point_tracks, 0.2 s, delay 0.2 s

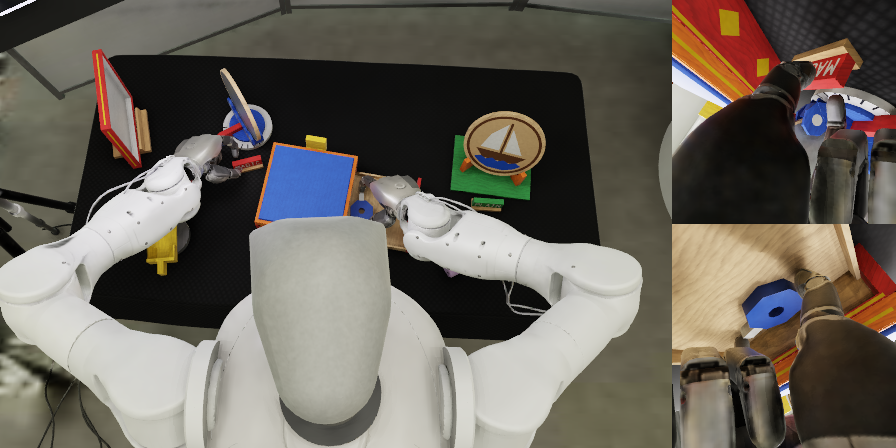R 70 -33 1269, -35 28 90, -1 95 -30, 71, tips -53 -56 201, -50 -142 202, -22 -79 98, -2 -81 91, 17 -86 81. L -224 -139 1287, 45 15 88, -27 -92 30, 26, tips -43 79 195, -42 113 194, -24 80 97, -4 80 92, 15 86 82. Camera 1218, 0 -31 -95
0: (390.7, 191.1, 1.161)
1: (367.2, 189.8, 1.282)
2: (367.6, 228.5, 1.255)
3: (-0.053, -0.056, 0.201)
4: (-0.050, -0.142, 0.202)
5: (-0.022, -0.079, 0.098)
6: (-0.002, -0.081, 0.091)
7: (0.017, -0.086, 0.081)
10: (202.1, 148.1, 1.181)
11: (234.6, 153.5, 1.294)
12: (239.2, 171.6, 1.280)
13: (-0.043, 0.079, 0.195)
14: (-0.042, 0.113, 0.194)
15: (-0.024, 0.080, 0.097)
16: (-0.004, 0.080, 0.092)
17: (0.015, 0.086, 0.082)

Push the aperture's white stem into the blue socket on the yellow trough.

0: (390.6, 190.9, 1.161)
1: (367.6, 199.5, 1.275)
2: (367.6, 218.0, 1.262)
3: (-0.052, -0.059, 0.201)
4: (-0.050, -0.140, 0.202)
10: (194.4, 144.7, 1.162)
11: (228.0, 149.9, 1.275)
12: (232.8, 169.2, 1.260)
